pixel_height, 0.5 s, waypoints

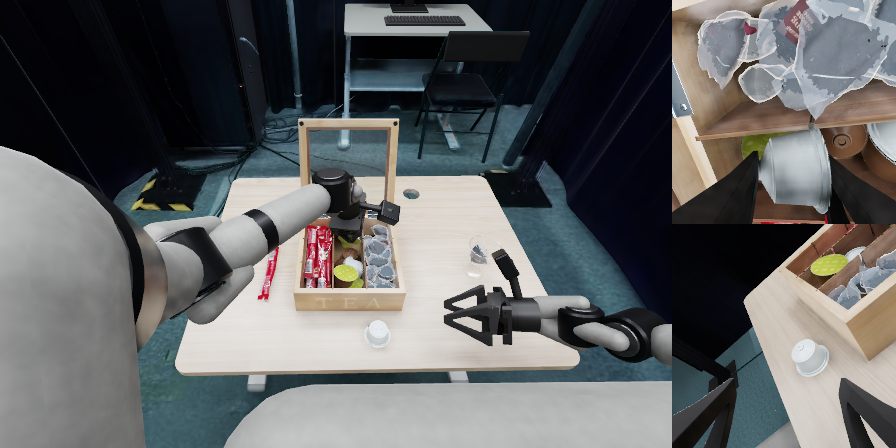R 203 536 301, -95 25 19, 30 57 76, 66. L 35 576 532, 13 98 16, -21 18 -96, 39. Base. Camera 653, 0 72 70, 100 0 0

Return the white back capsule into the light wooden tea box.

R450312117500500500501 L352238059500500500512 B500500500
